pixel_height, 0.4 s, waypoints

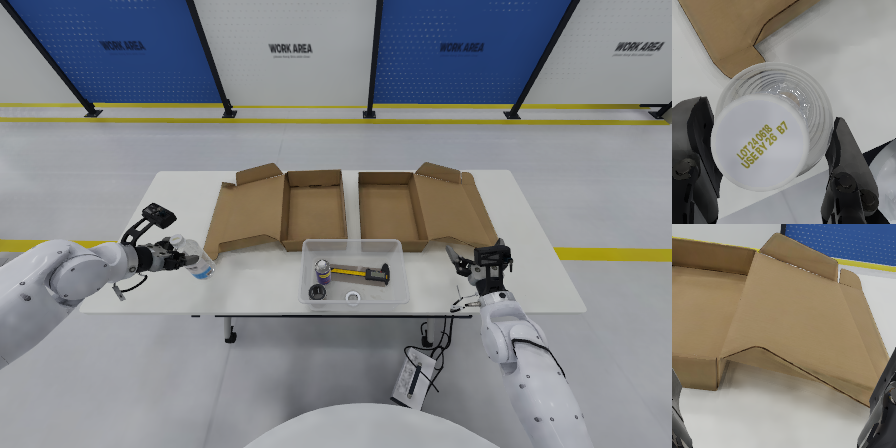R 351 596 372, -6 1 100, 99 -14 6, 120. L -399 604 348, 29 77 57, 89 0 -45, 66. Camera 772, -1 81 59, 100 1 0

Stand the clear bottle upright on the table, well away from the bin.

L184256144500499501459
